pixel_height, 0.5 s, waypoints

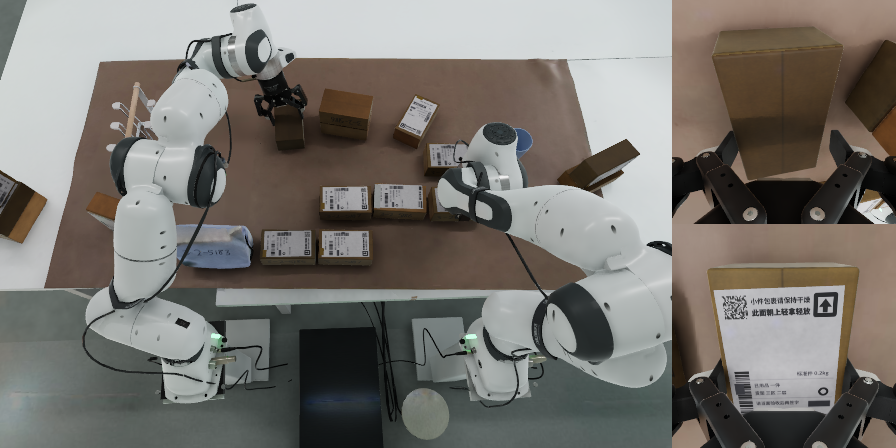R 330 1096 497, -1 100 -1, -2 -1 -100, 85. L -157 1080 768, 24 92 -32, 97 -22 9, 88. Camera 1135, -1 93 37, 100 1 0

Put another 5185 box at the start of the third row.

R454203028500501500459 L291124033502504518501
